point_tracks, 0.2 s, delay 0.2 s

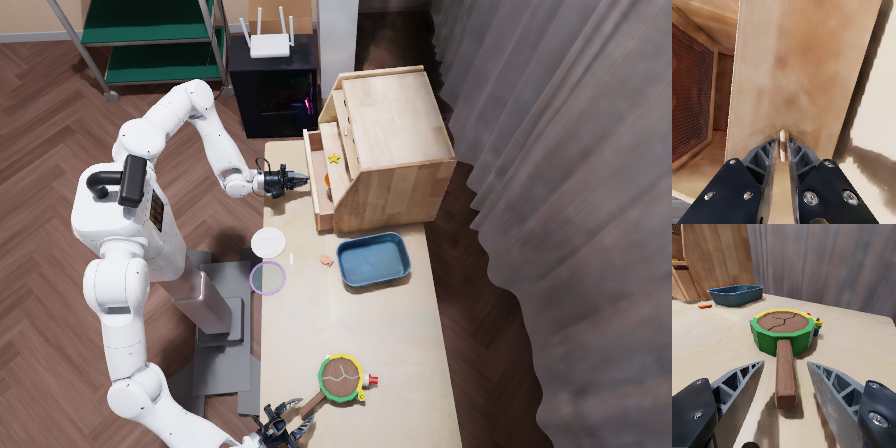R -93 549 1267, 70 -35 62, 65 68 -34, 51. L -111 -164 1598, 98 -4 21, -14 64 76, 9. Camera 1431, 1 -46 -89
0: (272.0, 437.4, 1.193)
1: (296.9, 400.6, 1.280)
2: (311.9, 420.5, 1.255)
10: (273.6, 180.3, 1.572)
11: (305.8, 182.7, 1.609)
12: (306.5, 177.0, 1.587)

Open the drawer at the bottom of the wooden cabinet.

0: (271.9, 437.4, 1.193)
1: (296.9, 400.7, 1.280)
2: (311.7, 420.4, 1.255)
10: (254.1, 183.2, 1.566)
11: (286.9, 184.7, 1.600)
12: (287.2, 180.9, 1.585)
